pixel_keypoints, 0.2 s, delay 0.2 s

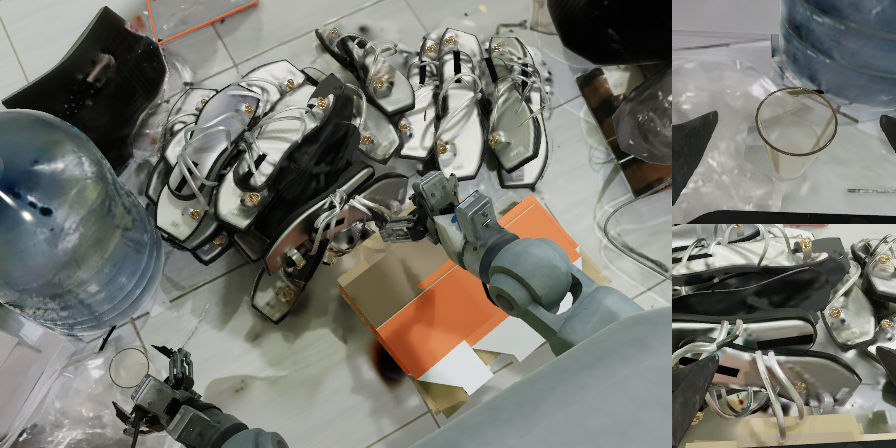R 89 -54 1034, -51 -41 76, 79 -58 21, 101. L -324 238 1047, -73 -28 62, 52 -82 25, 101. Camera 1191, 0 -33 -94

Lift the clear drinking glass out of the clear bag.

L354727518316649511288758509
